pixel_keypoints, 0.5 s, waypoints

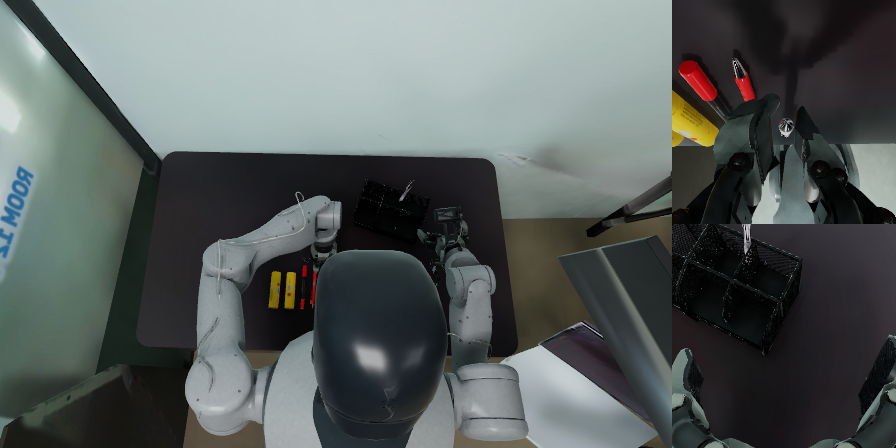R 302 11 1188, -10 -54 84, 99 -11 5, 121. L -35 145 1300, -1 69 72, 100 3 -2, 10. Camera 1310, -1 -36 -93

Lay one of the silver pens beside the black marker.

L489534522496570520483569520
